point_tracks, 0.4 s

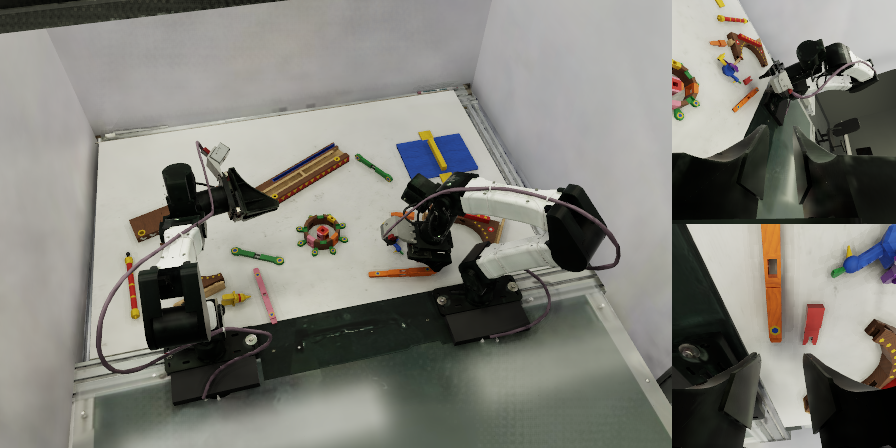R 230 82 1329, -20 60 78, -3 -80 60, 42. L -138 -45 1192, 91 -29 30, 25 -22 -94, 24. Camera 1148, 0 -62 -78
0: (451.5, 228.6, 1.236)
1: (435.2, 269.7, 1.311)
2: (431.7, 247.6, 1.348)
10: (215.9, 218.7, 1.156)
11: (272.4, 200.0, 1.172)
12: (269.6, 205.3, 1.213)

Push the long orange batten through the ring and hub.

0: (451.9, 232.7, 1.241)
1: (435.9, 274.5, 1.313)
2: (432.0, 252.4, 1.352)
10: (215.9, 218.8, 1.156)
11: (272.4, 200.1, 1.172)
12: (269.6, 205.3, 1.213)
